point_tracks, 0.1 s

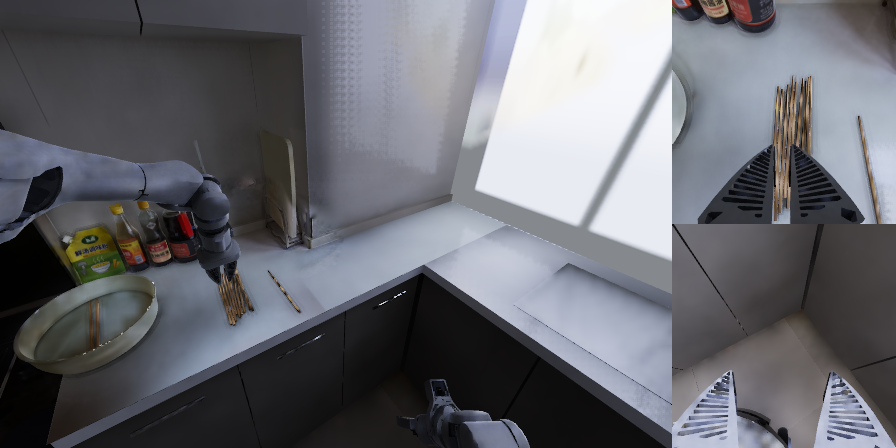R 240 553 765, -2 52 85, 100 -1 2, 118. L -340 165 820, -19 67 72, 83 -27 48, 19. Base. Camera 641, 1 -87 -49
0: (435.1, 424.7, 0.662)
1: (396.8, 420.5, 0.763)
2: (445.4, 419.3, 0.766)
10: (219.1, 255.2, 0.734)
11: (230.3, 276.2, 0.829)
12: (217.0, 281.0, 0.810)
base: (0.000, 0.000, 0.000)

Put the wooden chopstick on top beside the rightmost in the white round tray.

0: (435.1, 424.8, 0.662)
1: (396.8, 420.6, 0.763)
2: (445.4, 419.4, 0.766)
10: (231.7, 260.3, 0.756)
11: (241.3, 280.2, 0.852)
12: (228.2, 285.0, 0.832)
